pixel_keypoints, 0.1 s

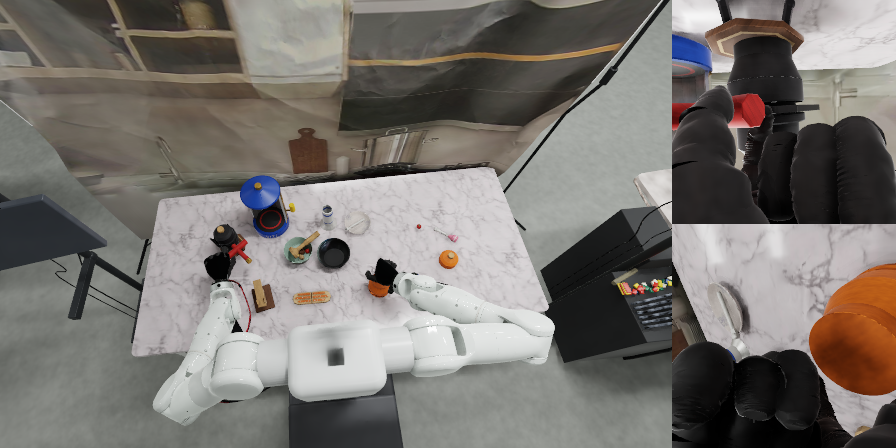R 186 198 1341, 16 33 93, 74 59 -33, 84, tips -39 -105 206, -37 -205 196, -12 -132 120, 20 -127 119, 24 -145 107. L -415 120 1376, 34 -34 88, -70 -71 0, 21, tips -10 141 207, -5 165 191, -15 134 118, 3 130 109, 11 131 104. Camera 1367, -3 -48 -88

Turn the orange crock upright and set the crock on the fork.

R547569508537564509560593506t500500500i500500500 L376566503393543503398549503t499500500i500500500
